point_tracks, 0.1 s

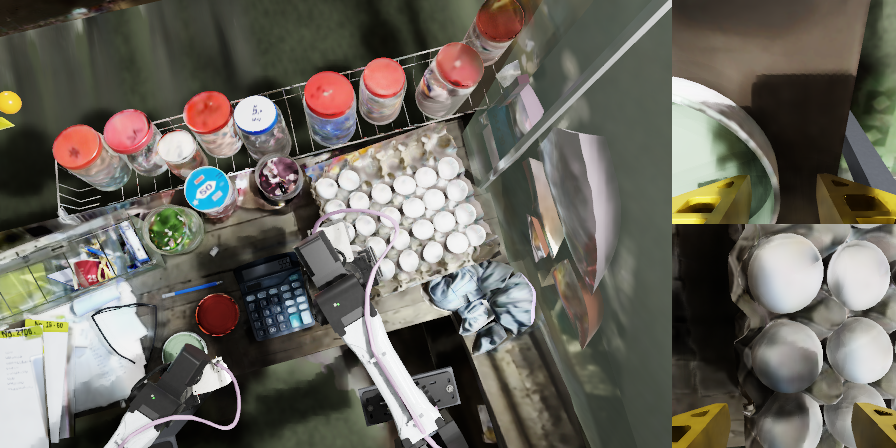R 29 77 1045, 13 -19 97, 92 -35 -19, 55. L -318 333 1201, -1 6 100, 33 94 -6, 30. Camera 1235, 0 -5 -100
0: (343.5, 283.2, 0.929)
1: (333.1, 271.3, 1.053)
2: (369.4, 257.9, 1.038)
10: (174.2, 390.6, 1.082)
11: (193.2, 388.4, 1.200)
12: (186.1, 366.5, 1.203)

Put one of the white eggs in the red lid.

0: (343.3, 281.6, 0.936)
1: (333.9, 269.7, 1.059)
2: (368.2, 257.0, 1.046)
10: (160.4, 394.6, 1.043)
11: (183.2, 391.0, 1.162)
12: (175.2, 368.4, 1.164)
